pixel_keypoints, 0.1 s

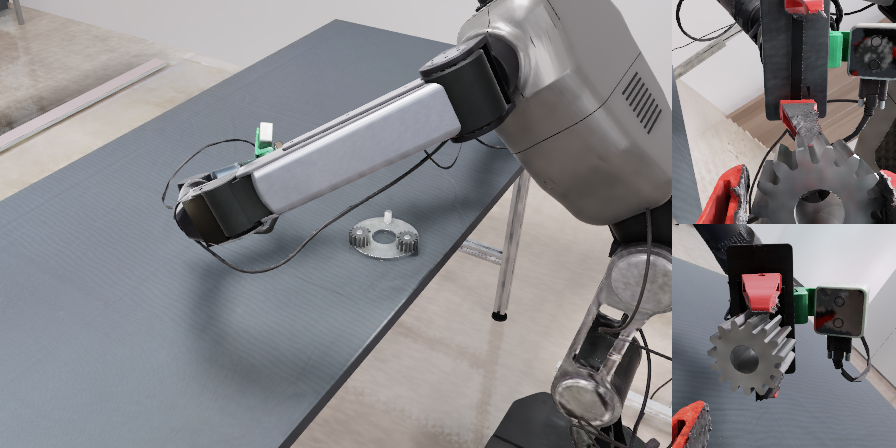R 38 -165 1407, -92 22 -33, -33 -88 35, 62. L -32 -126 1379, 90 -33 27, 13 -39 -91, 42. Camera 874, 0 -82 -57

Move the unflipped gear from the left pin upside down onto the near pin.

R577364485534432498512382506 L413422473481416487473433476
